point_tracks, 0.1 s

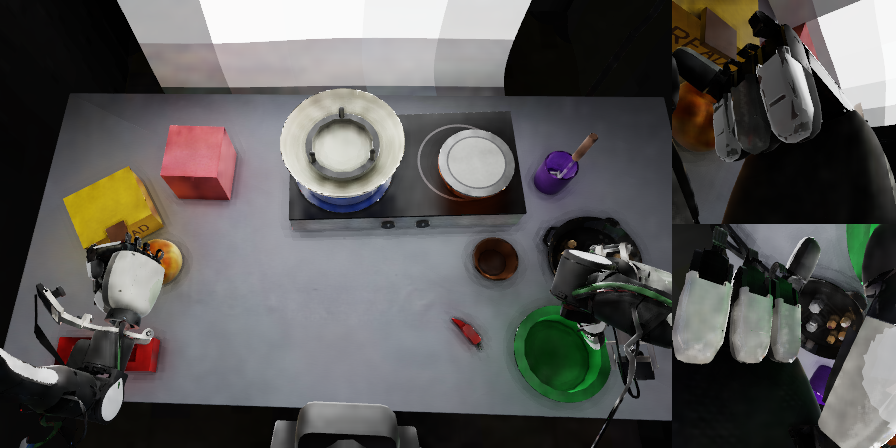R 417 165 773, -15 43 89, -91 29 -29, 37, tips 44 103 67, 46 40 74, 26 75 5, 39 74 -10, 51 73 -28. L -381 68 849, -51 -17 84, 49 -86 13, 0, tips 21 -84 72, 19 -57 73, 18 -73 13, 35 -73 3, 51 -72 -7. Camera 870, -4 -36 -93
0: (668.1, 310.9, 0.666)
1: (624.4, 326.2, 0.782)
2: (596.1, 339.3, 0.765)
3: (0.044, 0.103, 0.067)
4: (0.046, 0.040, 0.074)
5: (0.026, 0.075, 0.005)
6: (0.039, 0.074, -0.010)
7: (0.051, 0.073, -0.028)
10: (119.0, 283.9, 0.748)
11: (111.1, 259.5, 0.850)
12: (104.5, 269.9, 0.848)
13: (0.021, -0.084, 0.072)
14: (0.019, -0.057, 0.073)
15: (0.018, -0.073, 0.013)
16: (0.035, -0.073, 0.003)
17: (0.051, -0.072, -0.007)

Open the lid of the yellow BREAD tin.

0: (668.1, 310.8, 0.666)
1: (625.8, 325.5, 0.782)
2: (594.7, 340.0, 0.764)
4: (0.046, 0.040, 0.073)
10: (121.4, 290.9, 0.762)
11: (115.0, 260.3, 0.863)
12: (108.1, 270.2, 0.862)
